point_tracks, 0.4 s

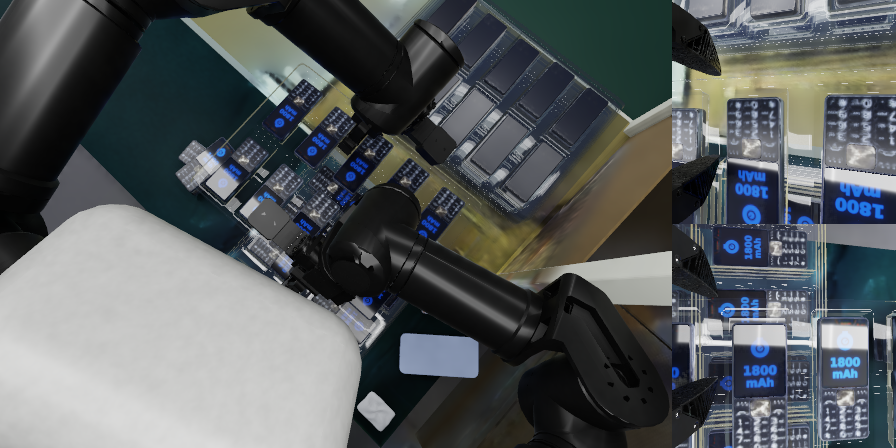R -52 68 788, -17 3 98, 65 -75 13, 79. L 50 -188 834, -17 3 99, -65 75 -14, 79. Camera 891, 0 -17 -99
0: (316.7, 264.1, 0.670)
1: (291.5, 279.5, 0.781)
2: (325.8, 240.2, 0.795)
10: (376.3, 113.1, 0.716)
11: (344.8, 148.6, 0.827)
12: (376.2, 113.4, 0.841)

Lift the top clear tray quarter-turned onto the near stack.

0: (327.1, 274.3, 0.658)
1: (308.0, 282.4, 0.772)
2: (325.1, 256.6, 0.780)
10: (366.8, 113.2, 0.705)
11: (344.0, 144.2, 0.819)
12: (359.7, 121.1, 0.827)
